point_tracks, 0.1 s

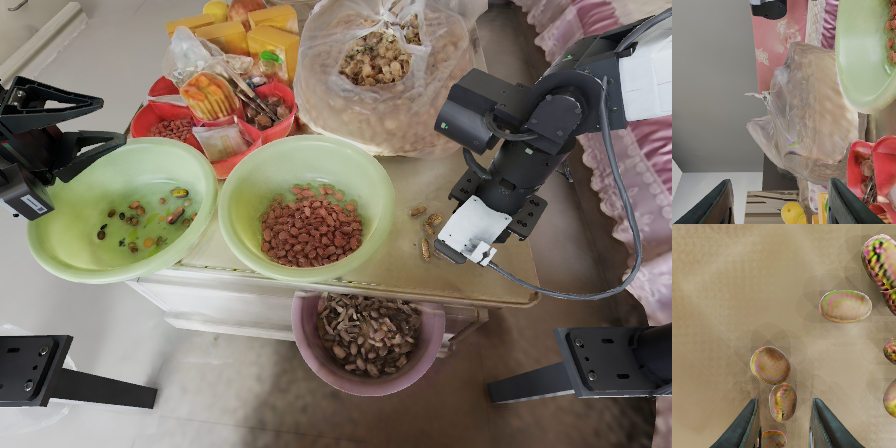R 201 13 481, -1 52 85, -77 -54 33, 25. L -263 -112 369, 97 -20 15, -2 56 83, 47. Camera 437, 1 -53 -85
0: (510.9, 180.3, 0.379)
1: (487.6, 241.3, 0.473)
2: (459.4, 224.3, 0.488)
10: (-20.3, 141.8, 0.351)
11: (117.0, 146.4, 0.397)
12: (82.4, 98.3, 0.341)

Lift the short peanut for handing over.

0: (506.3, 184.6, 0.387)
1: (484.8, 244.3, 0.481)
2: (457.8, 228.1, 0.495)
10: (-21.6, 139.9, 0.350)
11: (116.1, 143.9, 0.395)
12: (80.2, 95.6, 0.339)
